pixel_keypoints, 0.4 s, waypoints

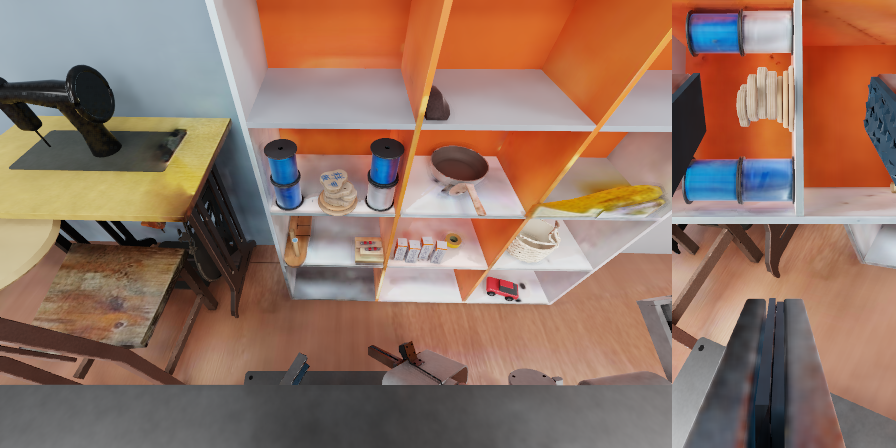R 89 295 670, -64 -6 77, 77 -6 64, 0. L -71 289 595, 49 -67 55, 0 63 77, 52. Base. Camera 660, 0 -64 -77

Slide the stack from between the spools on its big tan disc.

R583726500 L429802500467715496464704504 B519497499
